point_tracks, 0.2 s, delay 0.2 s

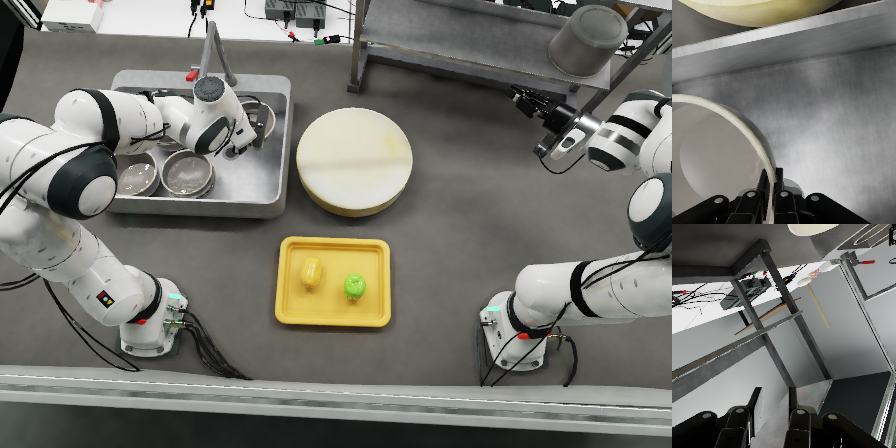R 473 -356 1095, -76 -59 27, -58 44 -68, 26. L -277 -254 1272, 3 16 99, -16 98 -15, 8. Camera 1220, 1 -35 -94
0: (552.5, 114.7, 1.062)
1: (514.5, 89.7, 1.110)
2: (509.5, 93.5, 1.079)
10: (236.8, 127.4, 1.153)
11: (246.3, 146.7, 1.269)
12: (248.0, 138.2, 1.274)

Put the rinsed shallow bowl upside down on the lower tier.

0: (533.3, 116.7, 1.045)
1: (490.6, 97.5, 1.096)
2: (487.6, 99.9, 1.059)
10: (227.3, 129.1, 1.098)
11: (237.5, 147.6, 1.215)
12: (238.1, 141.2, 1.218)
